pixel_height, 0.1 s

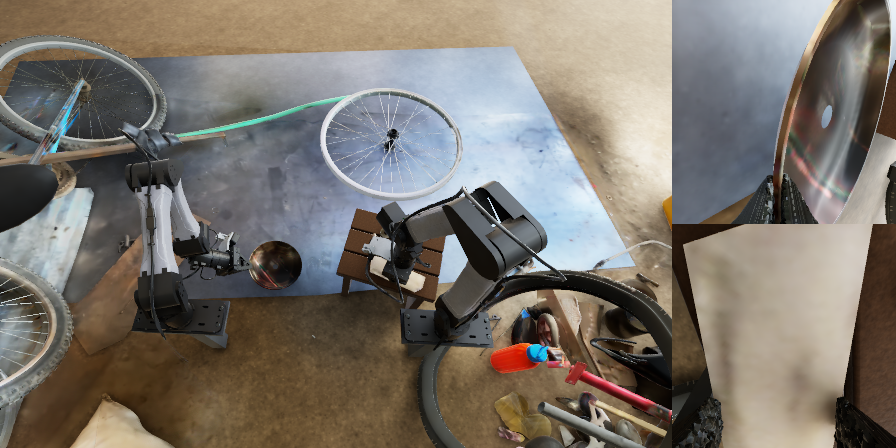R 188 903 336, 1 100 -3, 44 2 90, 53. L -264 1094 425, 70 71 10, 71 -70 8, 5. Camera 1179, 2 88 47, 100 -2 0

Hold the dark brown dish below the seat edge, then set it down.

R401270285501521501495 L257255135499507488495
